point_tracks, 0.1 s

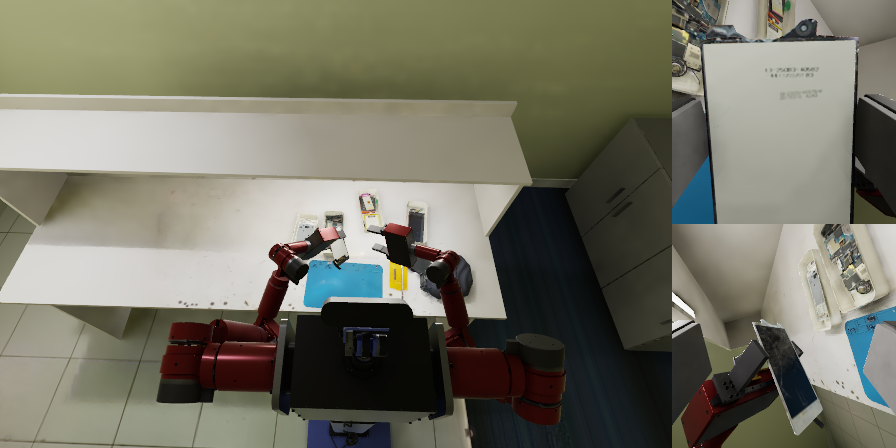R 135 50 1264, -78 -22 59, 25 75 61, 78. L -5 58 1290, 62 -10 78, 64 -51 -57, 70. Camera 1329, -1 -53 -85
0: (404.9, 246.9, 1.194)
1: (371.9, 227.8, 1.234)
2: (377.0, 248.1, 1.294)
10: (312.3, 245.0, 1.196)
11: (342.8, 233.9, 1.264)
12: (326.7, 246.0, 1.316)

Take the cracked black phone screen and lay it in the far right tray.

0: (400.9, 247.5, 1.190)
1: (369.4, 224.8, 1.219)
2: (370.7, 245.7, 1.282)
10: (311.8, 240.4, 1.186)
11: (342.0, 226.0, 1.248)
12: (329.4, 240.0, 1.300)
